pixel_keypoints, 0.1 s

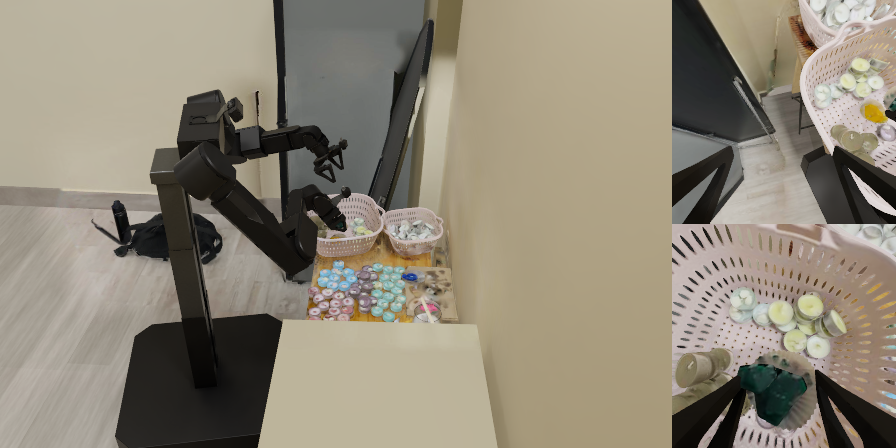R 12 0 2073, 50 55 67, 44 51 -74, 65. L 4 -190 2214, 54 78 32, -30 54 -79, 99. Camera 1255, 0 -83 -56

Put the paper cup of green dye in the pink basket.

R486477507498498505508514508 L483385500496435502506415498
